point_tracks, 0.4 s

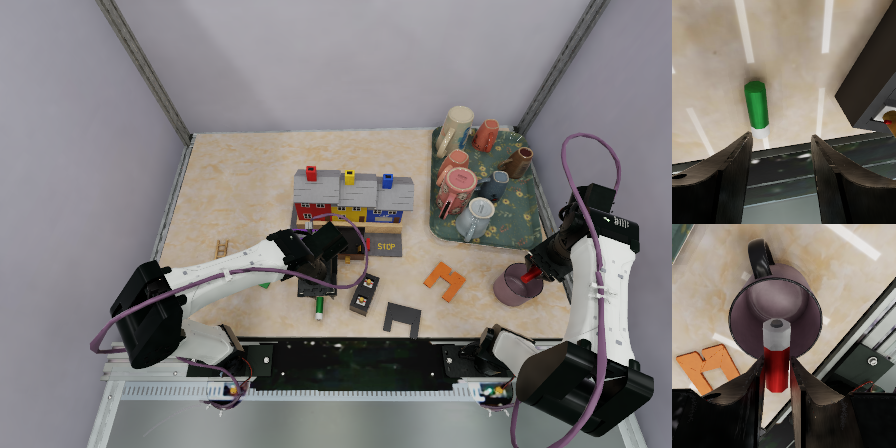R 450 105 743, 32 32 89, 49 75 -45, 18. L -31 174 819, 21 36 91, 98 -6 -20, 42. Camera 863, -3 -50 -87
0: (550.9, 258.5, 0.636)
1: (531.0, 264.1, 0.751)
2: (543.8, 277.7, 0.735)
10: (309.9, 285.5, 0.709)
11: (335.9, 294.4, 0.812)
12: (311.4, 295.0, 0.825)

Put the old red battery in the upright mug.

0: (550.4, 257.4, 0.643)
1: (534.1, 264.4, 0.754)
2: (540.8, 271.6, 0.746)
10: (308.8, 286.3, 0.710)
11: (334.3, 296.1, 0.812)
12: (309.6, 296.4, 0.824)
